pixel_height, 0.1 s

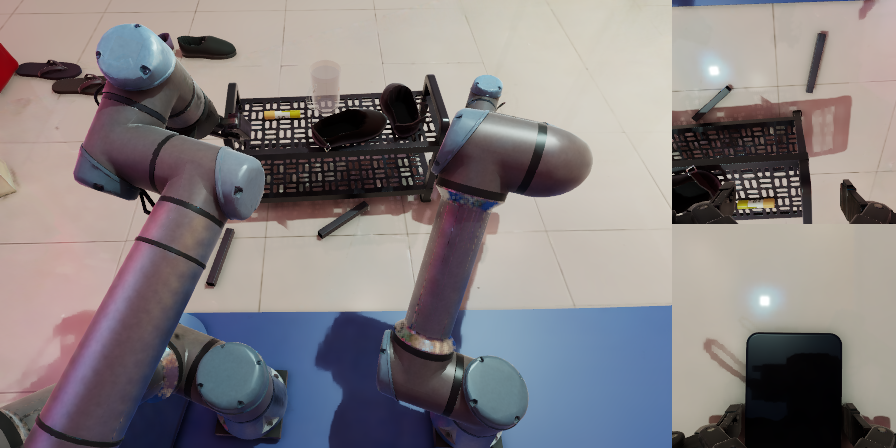R 389 980 879, 1 100 0, 3 0 -100, 87. L -224 550 566, 3 88 48, -100 1 4, 87. Camera 985, 0 83 56, 100 0 0

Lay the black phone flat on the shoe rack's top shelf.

R459168005500500500496 L217139435500500500501
